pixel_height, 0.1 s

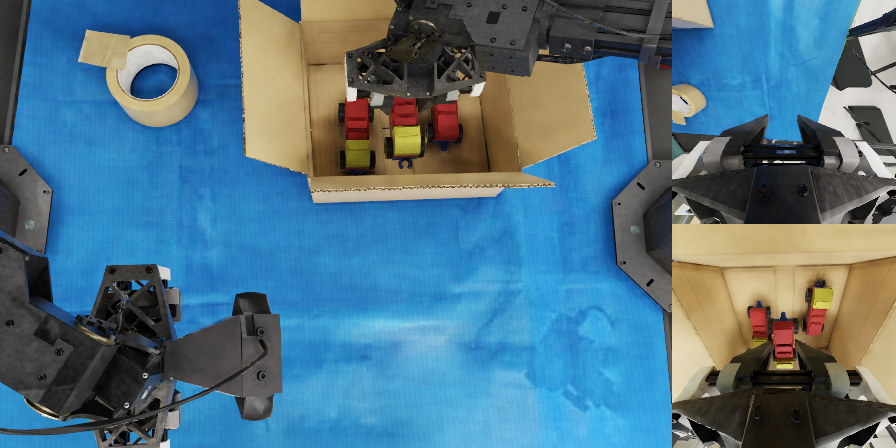R 101 683 302, 0 100 0, 100 0 5, 31. L -148 571 -2, 0 100 2, 5 2 -100, 43. Camera 789, 2 98 21, 100 -2 0

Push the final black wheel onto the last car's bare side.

R403116067500500499486 L162357217500500500501
